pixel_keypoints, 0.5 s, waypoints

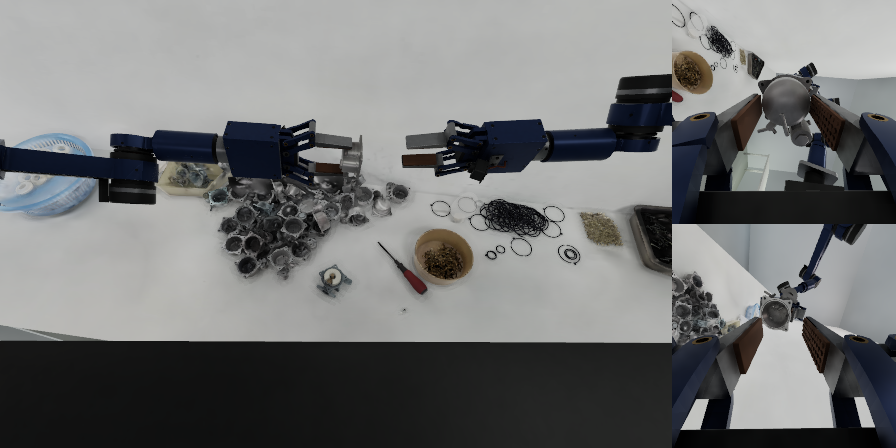R 120 -113 503, -100 3 6, -7 -39 -92, 41. L 12 -108 519, 100 5 6, 8 -58 -81, 50. Base. Head 0 58. Camera 778, 0 -52 -85

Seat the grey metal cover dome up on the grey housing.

R657397511578421518584387510 L433394500508391534506410469 B500500498 E500499
